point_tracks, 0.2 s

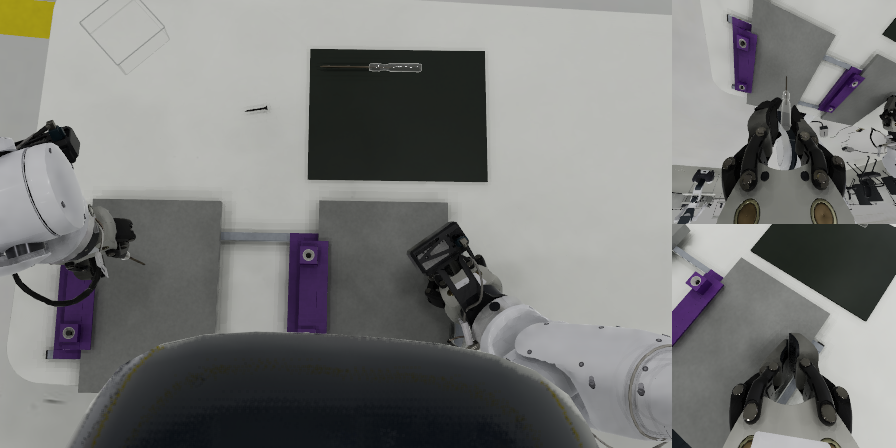R 132 44 1028, -42 -49 76, 82 -56 10, 0. L -258 30 862, 3 19 98, 95 -31 3, 12. Camera 1062, 0 -18 -98
0: (483.4, 306.8, 0.937)
1: (427.0, 260.3, 1.027)
2: (438.9, 252.0, 1.029)
10: (70.4, 231.1, 0.744)
11: (123.7, 245.9, 0.862)
12: (97.0, 254.7, 0.861)

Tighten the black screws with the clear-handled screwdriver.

0: (483.7, 308.6, 0.938)
1: (427.4, 262.7, 1.029)
2: (439.3, 254.4, 1.031)
10: (39.2, 220.5, 0.749)
11: (89.6, 232.6, 0.868)
12: (73.5, 248.2, 0.865)
